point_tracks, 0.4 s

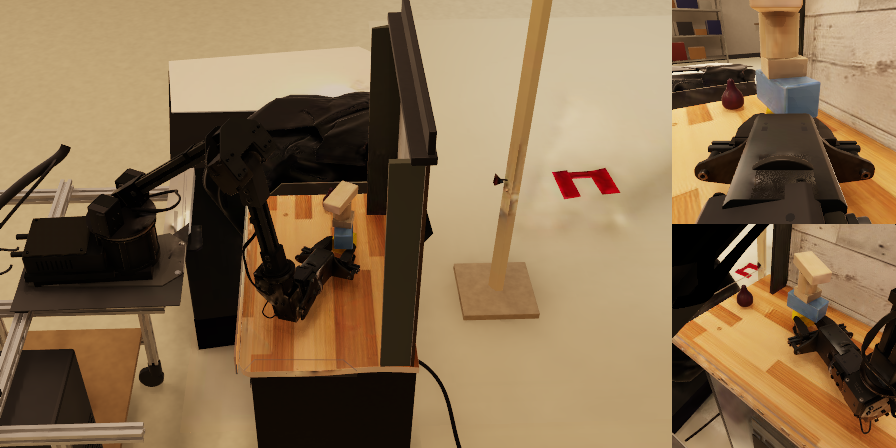R 5 42 1394, 45 -52 73, 89 30 -35, 30. Camera 966, 0 -76 -65
0: (302.6, 293.4, 1.307)
1: (325.1, 245.4, 1.403)
2: (353.0, 255.1, 1.385)

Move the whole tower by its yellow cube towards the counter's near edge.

0: (302.6, 291.9, 1.303)
1: (328.1, 243.8, 1.396)
2: (350.1, 251.2, 1.382)
